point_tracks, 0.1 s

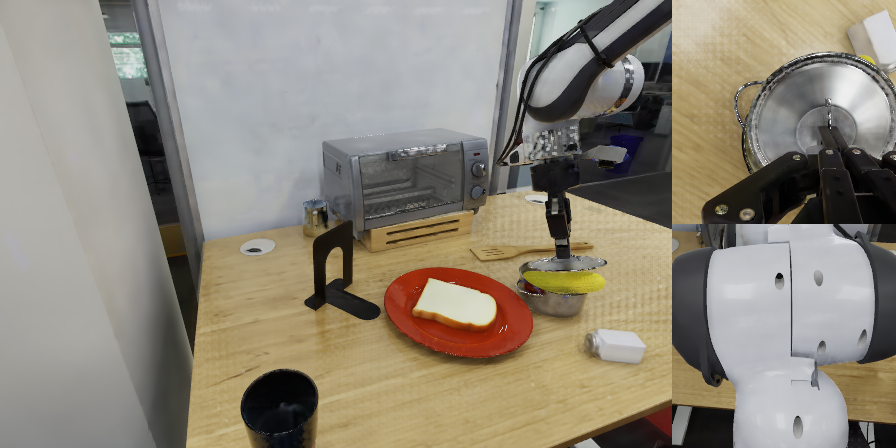R 415 50 644, 15 99 4, -60 13 -79, 3. Camera 433, -3 -91 -41
0: (555.6, 186.3, 0.639)
1: (564.4, 250.5, 0.653)
2: (563.1, 252.9, 0.635)

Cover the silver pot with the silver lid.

0: (552.4, 188.1, 0.645)
1: (560.3, 252.2, 0.658)
2: (559.1, 254.1, 0.642)
